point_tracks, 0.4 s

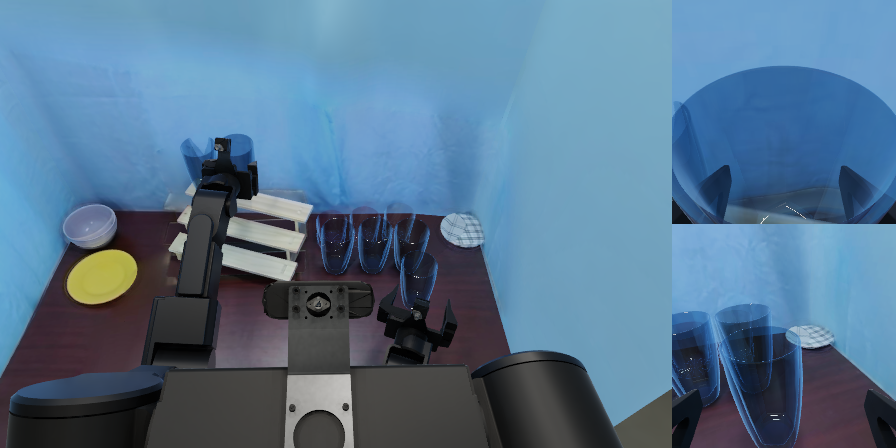R 170 146 901, 33 -68 66, 94 26 -20, 99. L -215 -133 1011, 12 -57 81, 99 11 -7, 67. Camera 908, 2 -66 -75
0: (408.5, 349.5, 0.822)
1: (392.8, 288.9, 0.913)
2: (451.7, 306.6, 0.889)
10: (222.2, 192.1, 0.914)
11: (258.7, 166.2, 1.008)
12: (220.4, 162.2, 1.014)

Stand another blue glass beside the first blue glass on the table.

0: (418.3, 353.1, 0.812)
1: (403.9, 291.3, 0.904)
2: (463.5, 311.3, 0.877)
10: (230.2, 212.7, 0.891)
11: (260.7, 184.0, 0.985)
12: (240.0, 180.8, 0.990)
